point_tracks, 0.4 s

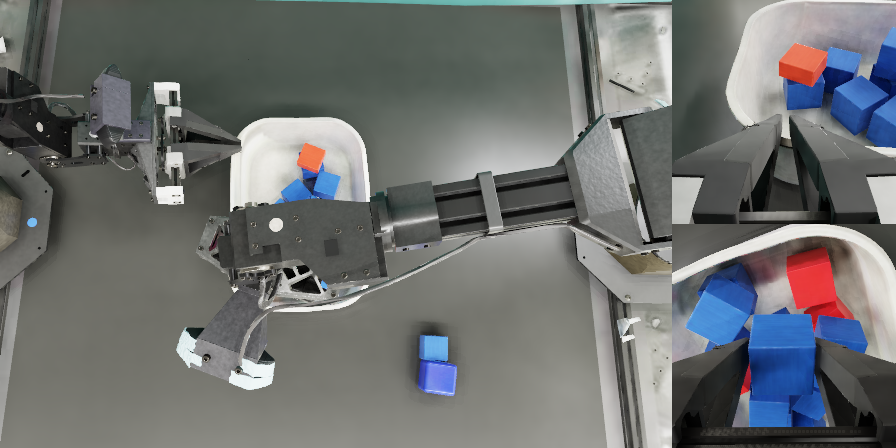R -65 52 571, -1 20 98, -94 -33 6, 29. L -142 -106 632, 96 -4 28, 10 97 -21, 0. Camera 677, 4 -21 -98
0: (269.4, 253.5, 0.453)
1: (301.4, 274.2, 0.569)
2: (263.0, 260.7, 0.572)
10: (131.9, 143.5, 0.598)
11: (229.7, 151.7, 0.630)
12: (228.9, 137.6, 0.634)

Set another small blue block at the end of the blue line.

0: (414.8, 290.6, 0.441)
1: (410.7, 299.3, 0.559)
2: (379.5, 295.0, 0.559)
10: (133.4, 145.6, 0.602)
11: (230.5, 155.3, 0.636)
12: (229.8, 141.3, 0.640)
